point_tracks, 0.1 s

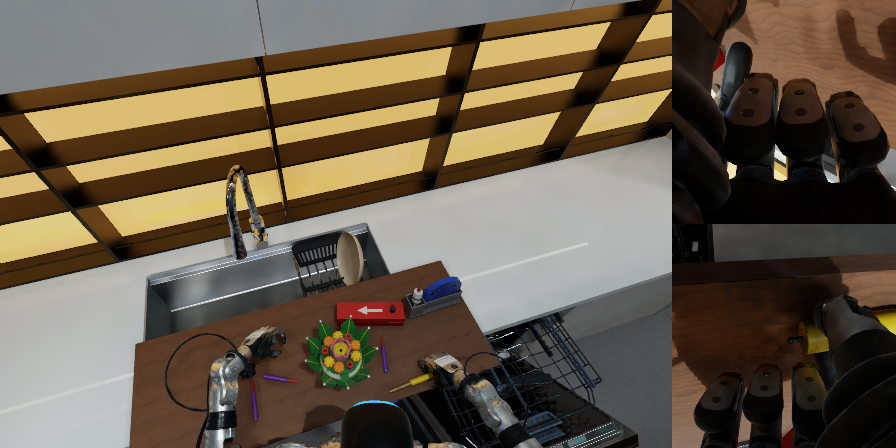R 252 420 964, -43 69 58, 36 72 -59, 14, tips 14 -93 141, 11 -116 139, 12 -90 92, 28 -90 92, 44 -95 87. L -149 337 957, 65 58 49, 19 -74 64, 20, tips -6 97 134, -8 128 134, 0 97 84, 14 99 85, 28 102 82. Camera 1038, -1 -63 -78
0: (454.8, 355.8, 0.895)
1: (424.3, 370.5, 0.974)
2: (430.6, 382.4, 0.954)
3: (0.014, -0.093, 0.141)
4: (0.011, -0.116, 0.139)
5: (0.012, -0.090, 0.092)
6: (0.028, -0.090, 0.092)
7: (0.044, -0.095, 0.087)
10: (247.7, 328.1, 0.898)
11: (283.7, 340.3, 0.969)
12: (279.6, 354.3, 0.944)
13: (-0.006, 0.097, 0.134)
14: (-0.008, 0.128, 0.134)
15: (0.000, 0.097, 0.084)
16: (0.014, 0.099, 0.085)
17: (0.028, 0.102, 0.082)

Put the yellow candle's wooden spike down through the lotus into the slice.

0: (454.8, 355.7, 0.895)
1: (425.5, 372.9, 0.970)
2: (429.3, 380.0, 0.958)
10: (234.0, 337.2, 0.867)
11: (270.6, 347.4, 0.946)
12: (265.5, 364.5, 0.917)
13: (-0.007, 0.096, 0.134)
14: (-0.008, 0.129, 0.134)
